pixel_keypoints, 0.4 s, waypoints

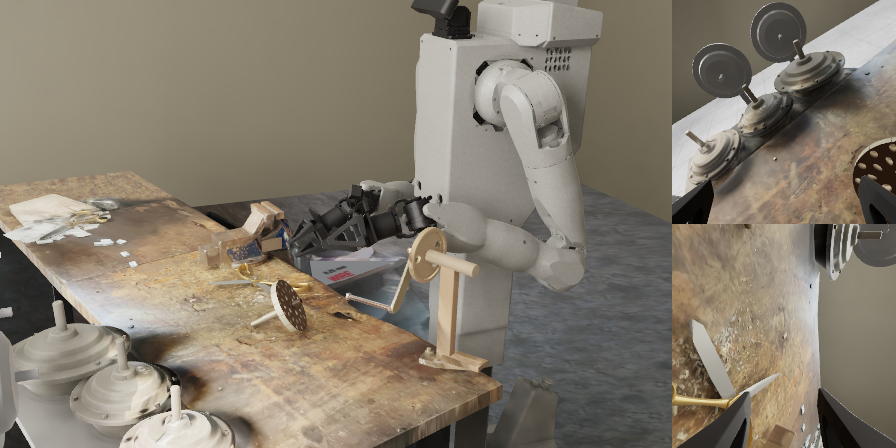R -102 58 1960, -80 56 -21, -44 -78 -45, 41. L -13 39 1681, -94 28 -17, -14 14 98, 89. Camera 861, 0 -94 -34

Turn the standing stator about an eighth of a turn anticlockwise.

R504511475475571474461540472 L545501499490527498497518498
